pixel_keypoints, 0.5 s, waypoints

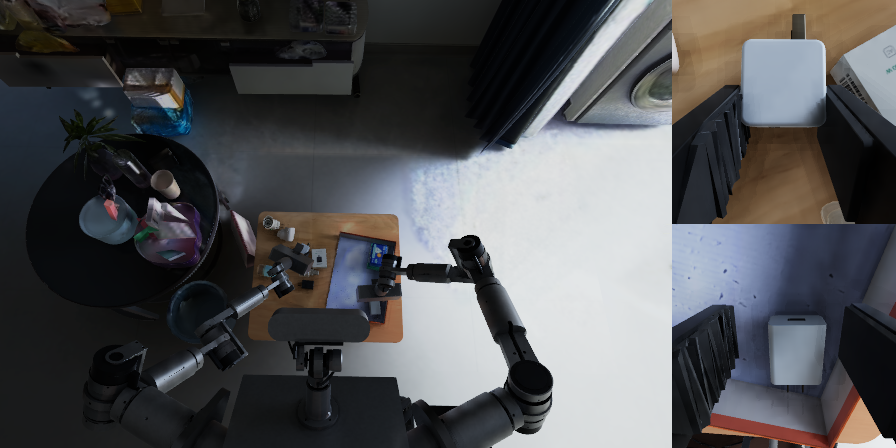R 138 271 1464, -3 33 94, 100 -5 5, 52. L -135 114 1558, 20 -11 97, 90 42 -14, 35. Camera 1529, 1 -35 -94

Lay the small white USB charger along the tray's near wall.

R542603500529612500545610500 L454549474469545475464540473
